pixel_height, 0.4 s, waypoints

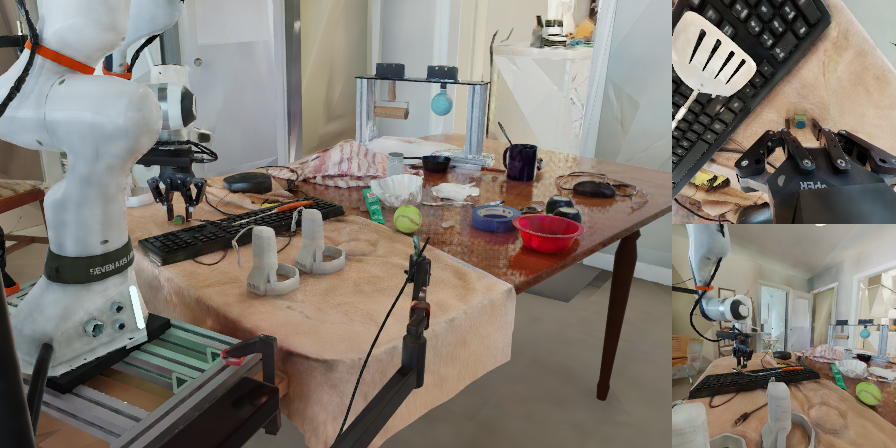R -366 469 1360, -1 100 -1, -99 0 17, 38. Camera 492, 0 34 94, 100 0 0

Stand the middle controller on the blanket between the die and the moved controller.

R181182109500495500537
